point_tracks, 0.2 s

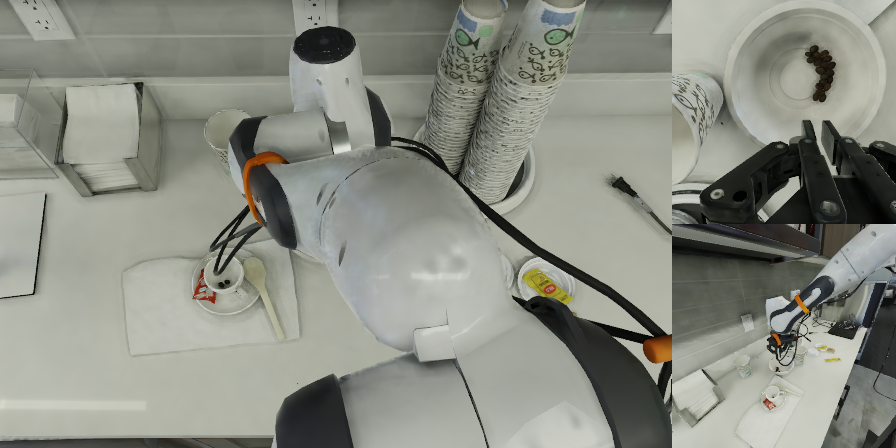R -8 -48 920, 2 45 89, -84 -47 25, 14. Camera 893, -1 -45 -89
0: (329.5, 154.3, 0.813)
1: (340.2, 199.9, 0.916)
2: (322.6, 190.2, 0.925)

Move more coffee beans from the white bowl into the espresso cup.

0: (330.3, 153.9, 0.819)
1: (340.9, 199.4, 0.921)
2: (323.3, 189.6, 0.930)
